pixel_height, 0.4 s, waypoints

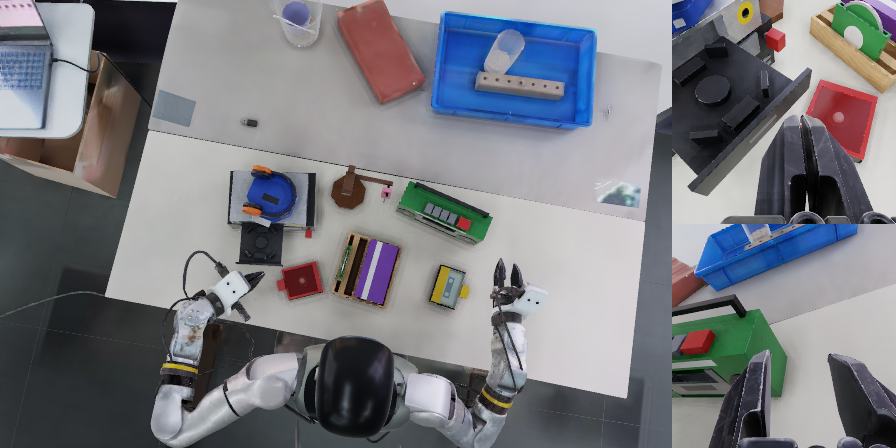R 356 1216 113, 12 35 93, 91 34 -25, 30. L -155 1215 92, 69 50 52, 60 1 -80, 0. Camera 1333, 0 99 16, 100 0 0

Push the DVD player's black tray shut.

R507267118500500500501 L254275107499488500500
